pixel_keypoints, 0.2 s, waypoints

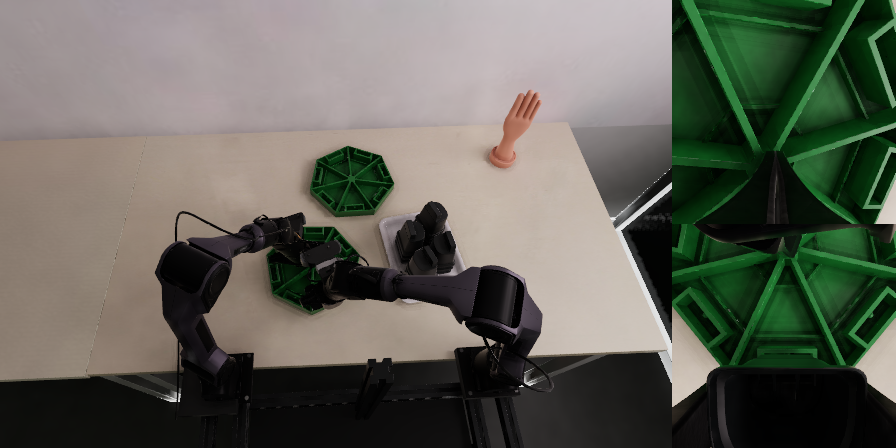R -12 154 951, -15 25 96, 90 -36 24, 74. L -61 100 1066, 35 39 85, 94 -22 -28, 0. Camera 1010, -1 -50 -86

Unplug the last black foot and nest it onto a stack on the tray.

R503587492480605494510586491 L457544515478569512471572512
